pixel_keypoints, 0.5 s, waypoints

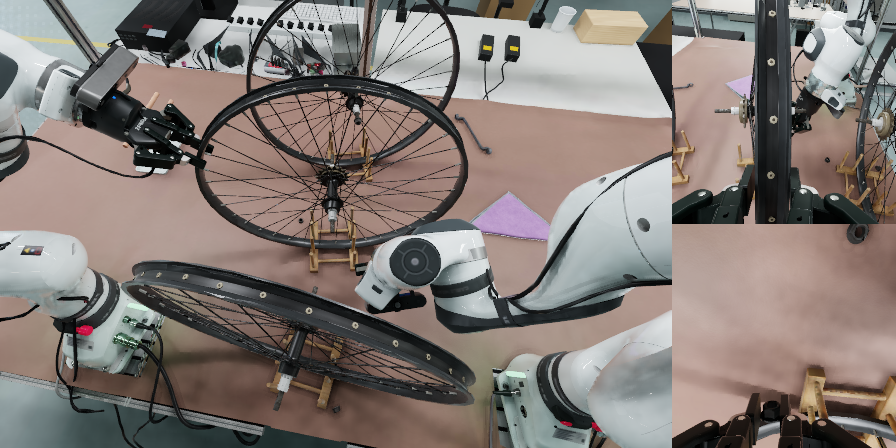R 106 105 790, -3 14 99, -98 16 -6, 19. L -244 -123 567, 83 40 40, -13 82 -55, 31. Camera 839, 0 -49 -87

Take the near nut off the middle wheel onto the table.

R538574575534575563526578563 L296347500365405515369394485
